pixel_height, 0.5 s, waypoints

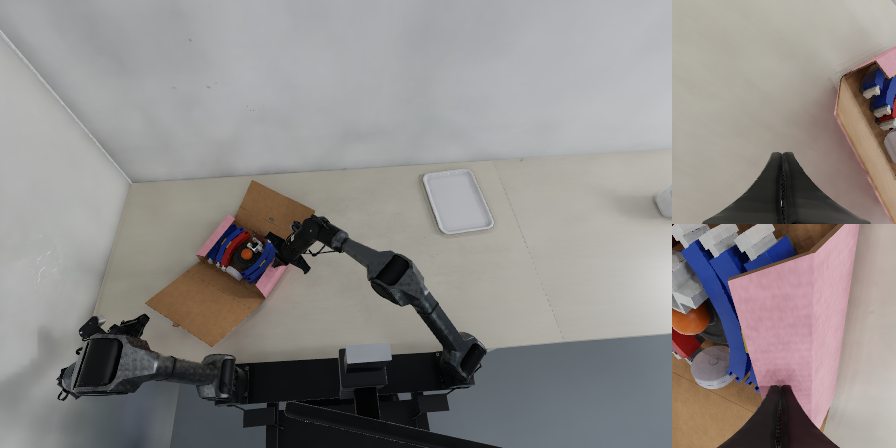R -185 992 413, -60 79 -14, 72 46 -52, 0. L -545 977 236, 12 65 75, 76 -55 35, 0. Camera 1070, 0 87 49, 100 0 0

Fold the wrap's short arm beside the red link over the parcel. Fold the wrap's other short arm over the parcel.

R274264067500501500501 L144320091500501499500
